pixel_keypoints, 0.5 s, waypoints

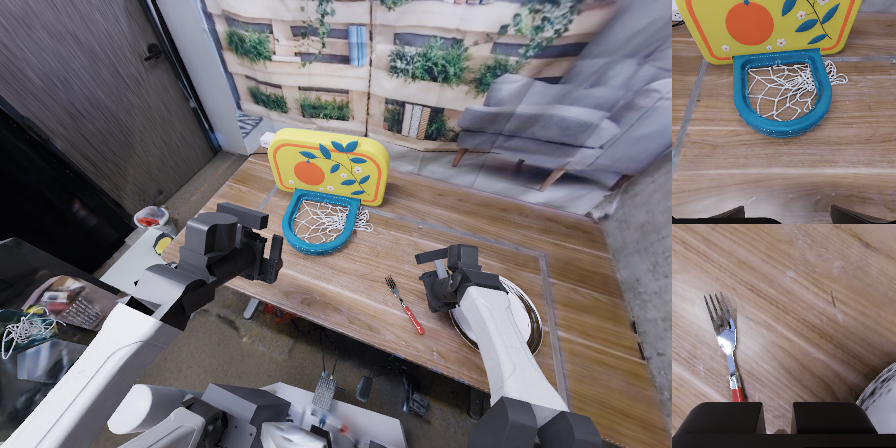R 269 234 683, -9 30 95, 97 -18 15, 0. L -165 87 567, 28 -19 94, 94 27 -22, 74. Camera 750, 0 -59 -81

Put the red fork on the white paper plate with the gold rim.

R605642497571646485590633505 L395586500
